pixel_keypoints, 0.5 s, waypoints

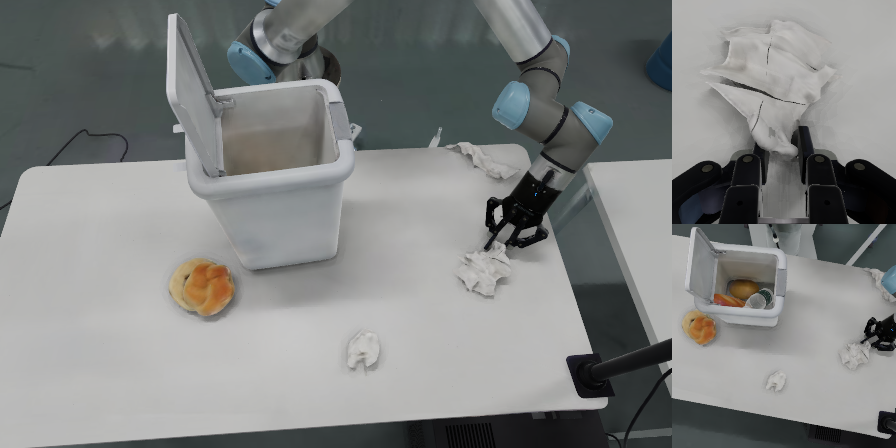R 337 48 937, -40 79 47, -77 -57 30, 23. Camera 864, 1 -47 -88

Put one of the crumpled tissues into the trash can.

R705439429670516439661507433
